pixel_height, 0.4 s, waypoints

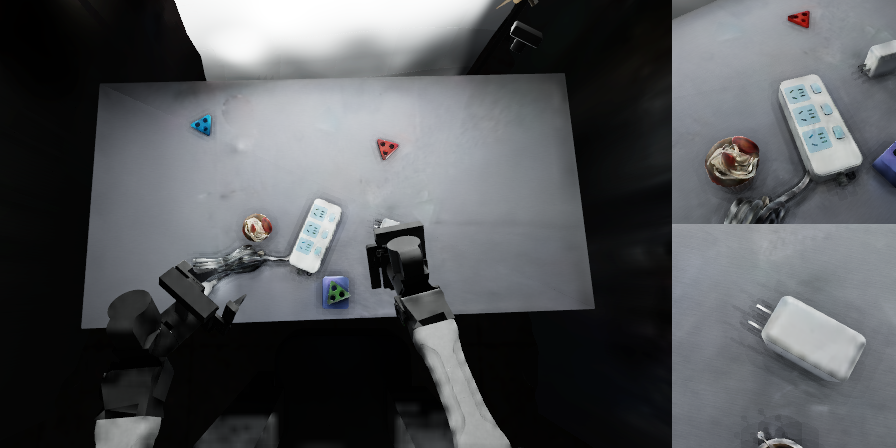R 127 872 32, -9 87 48, 98 0 18, 70. L -211 742 -9, 52 58 63, 77 0 -64, 74. Camera 910, 0 99 15, 100 0 0

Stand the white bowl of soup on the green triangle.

R392267021497500499499 L227287168500500500499
